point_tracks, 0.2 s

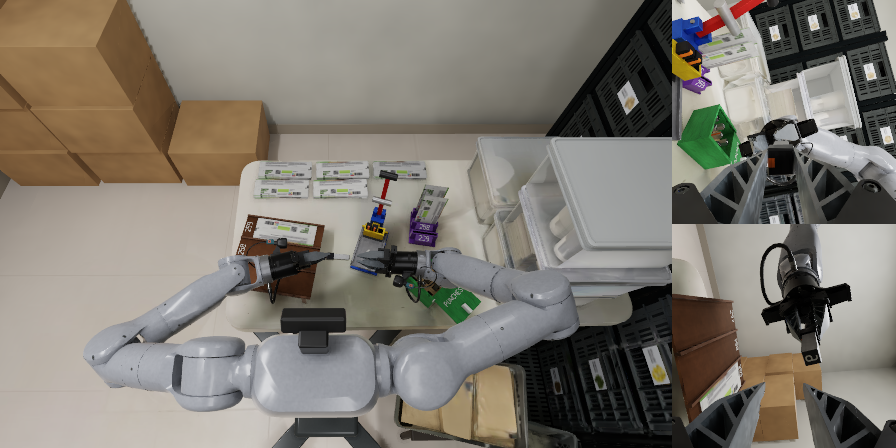R 71 99 1047, -99 -11 7, 1 -58 -82, 26. L -26 93 1018, 97 -19 17, 11 -29 -95, 18. Camera 1212, 1 -48 -88
0: (403.5, 263.5, 1.039)
1: (360.5, 262.7, 1.065)
2: (361.5, 254.6, 1.028)
10: (283.6, 266.6, 0.998)
11: (327.3, 256.2, 1.000)
12: (326.1, 258.9, 1.036)

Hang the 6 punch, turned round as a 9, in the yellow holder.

0: (408.5, 267.0, 1.041)
1: (366.4, 265.4, 1.080)
2: (366.9, 254.6, 1.050)
10: (294.6, 253.1, 1.016)
11: (338.0, 249.0, 1.025)
12: (336.9, 249.5, 1.045)
